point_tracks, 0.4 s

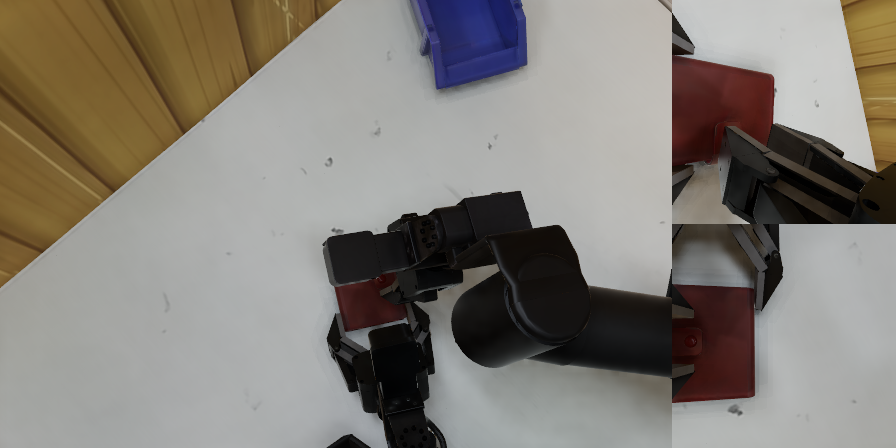R 63 57 927, -31 26 92, -21 -96 20, 34. L 45 110 966, -17 -64 75, 98 -21 4, 78. Camera 983, 0 -20 -98
0: (433.6, 249.4, 0.818)
1: (395.6, 295.7, 0.922)
2: (385.0, 250.6, 0.933)
10: (396.0, 393.3, 0.876)
11: (412.9, 305.6, 0.968)
12: (333.9, 323.2, 0.964)

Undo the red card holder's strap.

0: (424.5, 252.9, 0.826)
1: (388.0, 298.4, 0.931)
2: (377.6, 253.6, 0.941)
10: (395.8, 393.2, 0.876)
11: (407.0, 306.8, 0.968)
12: (339.4, 321.9, 0.964)
